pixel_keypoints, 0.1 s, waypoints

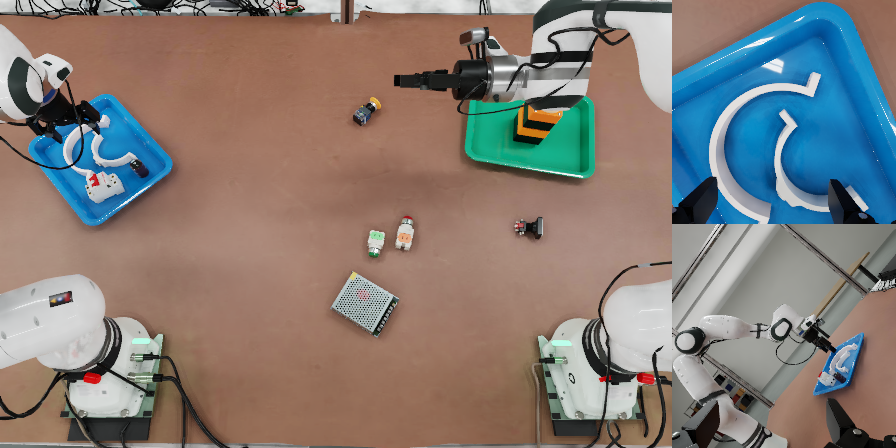R 116 -275 839, -100 1 1, 0 -33 95, 89. L -650 -224 1109, 1 37 93, 96 -26 10, 89. Camera 1037, -1 -36 -93

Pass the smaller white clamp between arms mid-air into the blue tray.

done
